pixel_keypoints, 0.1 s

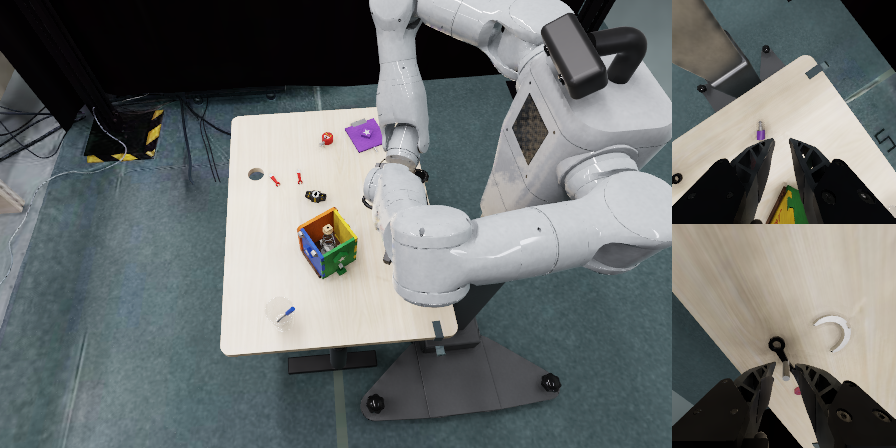R 192 -123 1271, 9 28 95, -95 -28 17, 27. L 168 83 1053, 22 60 77, -50 74 -44, 17. Camera 1071, 0 -50 -86

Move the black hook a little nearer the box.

R566415506570440506558436505 L562507500565557501570543498
